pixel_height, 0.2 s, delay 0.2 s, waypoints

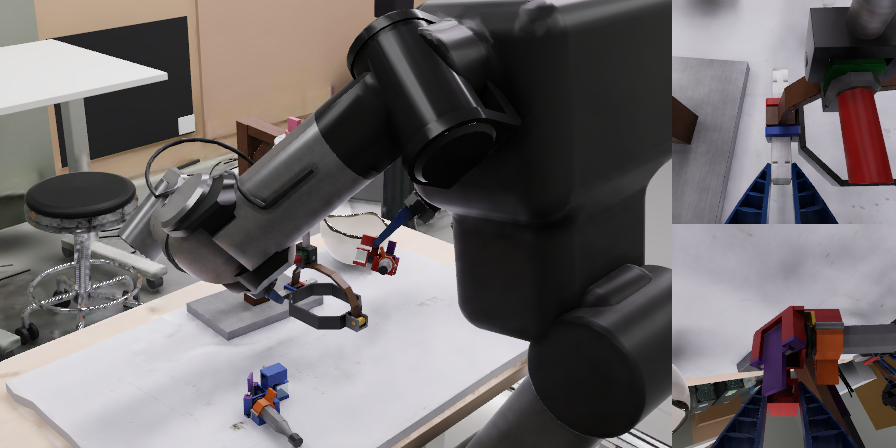R 75 654 1449, -72 67 -15, -11 -34 -93, 22. L -98 679 1283, 50 71 50, 71 0 -70, 14. Camera 768, 0 40 92, 100 0 0

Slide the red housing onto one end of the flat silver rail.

R378231131475524510478 L274298089500500500486
